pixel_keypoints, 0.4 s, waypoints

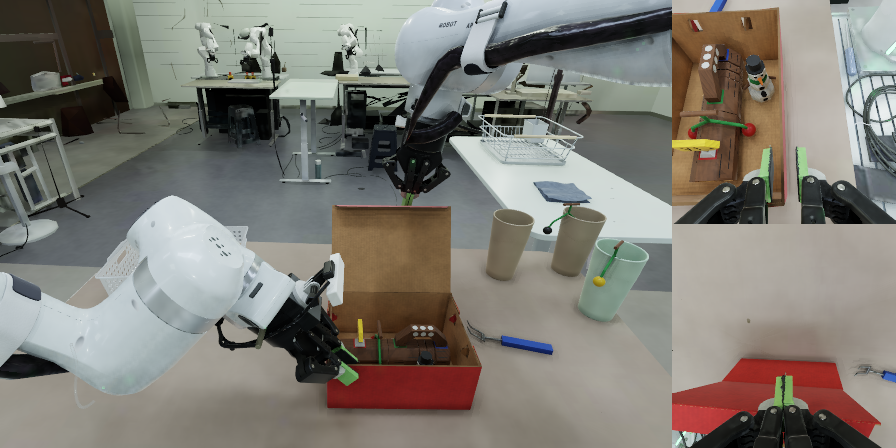R 136 -39 721, -15 87 46, 99 14 6, 0. L 17 212 552, 70 64 32, -2 47 -88, 23. Camera 540, 1 -88 -47

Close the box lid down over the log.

R586379498 L454647504514722521514705485
